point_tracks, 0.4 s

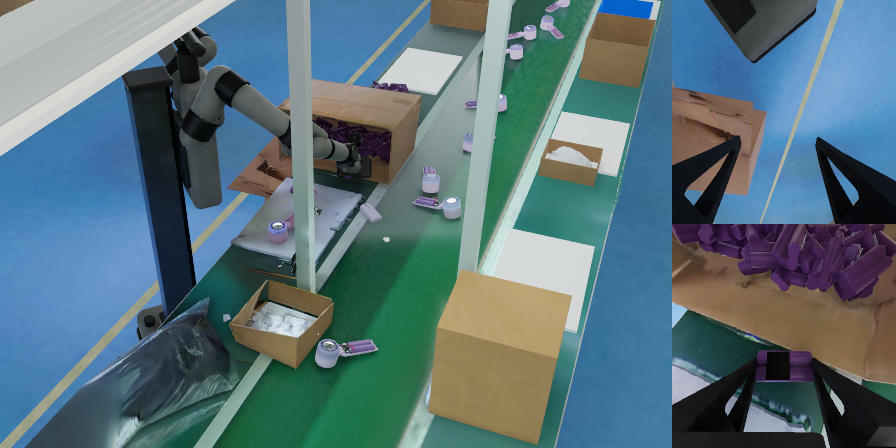R 62 -176 2661, 1 16 99, 100 1 -1, 66. L -527 -313 2907, 0 81 59, -98 -11 15, 89. Base. Camera 1449, 0 -81 -58
0: (354.5, 163.8, 2.542)
1: (341.5, 172.0, 2.661)
2: (366.8, 172.2, 2.660)
10: (190.5, 110.8, 2.836)
11: (180.1, 138.2, 2.915)
12: (208.0, 141.1, 2.898)
base: (0.000, 0.000, 0.000)

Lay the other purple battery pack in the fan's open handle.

0: (350.3, 170.0, 2.498)
1: (337.2, 178.1, 2.615)
2: (359.6, 177.6, 2.618)
10: (190.5, 110.9, 2.836)
11: (180.1, 138.3, 2.915)
12: (208.0, 141.2, 2.898)
